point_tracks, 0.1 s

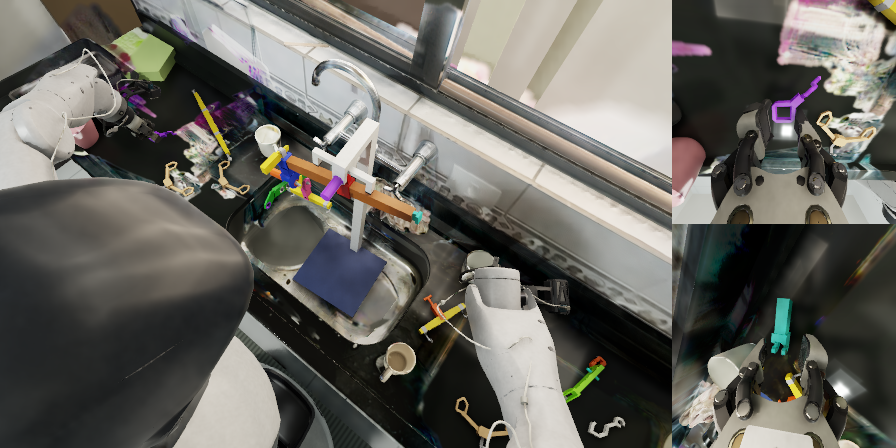R 400 186 882, 47 22 86, -5 97 -22, 47. L -543 -261 1116, 19 22 96, 84 47 -27, 29. Camera 931, 0 -45 -89
0: (502.0, 301.1, 0.780)
1: (505.9, 288.9, 0.890)
2: (507.4, 318.1, 0.875)
10: (123.8, 115.8, 1.001)
11: (159.1, 139.3, 1.109)
12: (147.3, 132.6, 1.123)

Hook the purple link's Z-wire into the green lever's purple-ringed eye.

0: (502.0, 301.2, 0.779)
1: (505.9, 288.7, 0.890)
2: (507.5, 318.4, 0.875)
10: (125.4, 115.5, 0.994)
11: (157.4, 137.8, 1.106)
12: (152.8, 135.0, 1.111)
